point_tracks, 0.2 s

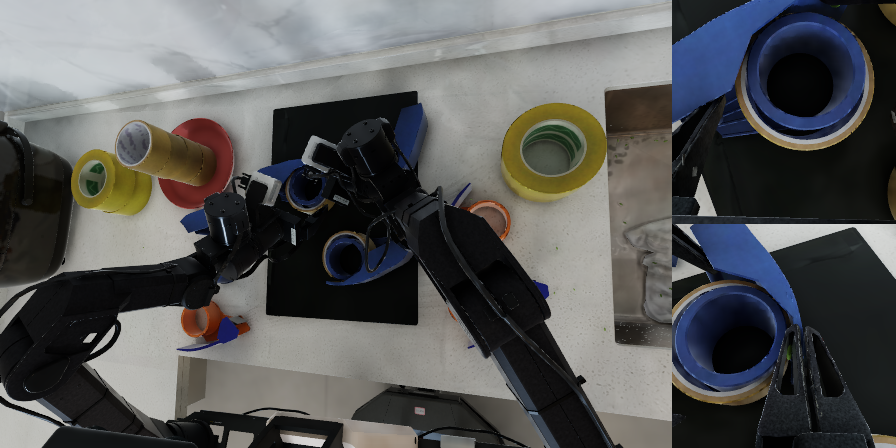R -24 -109 711, -61 -30 74, 40 -92 -5, 3. L -68 -44 728, 51 -55 66, 86 36 -36, 100. Camera 719, -34 -10 -93
0: (367.1, 177.4, 0.623)
1: (319.6, 168.4, 0.711)
2: (324.7, 156.6, 0.710)
10: (255.4, 237.3, 0.649)
11: (326.3, 211.2, 0.706)
12: (271.7, 188.4, 0.750)

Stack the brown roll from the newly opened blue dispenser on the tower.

0: (367.6, 178.0, 0.624)
1: (320.6, 168.5, 0.713)
2: (325.1, 158.1, 0.712)
10: (262.5, 230.5, 0.665)
11: (331.4, 205.8, 0.722)
12: (277.2, 183.7, 0.766)
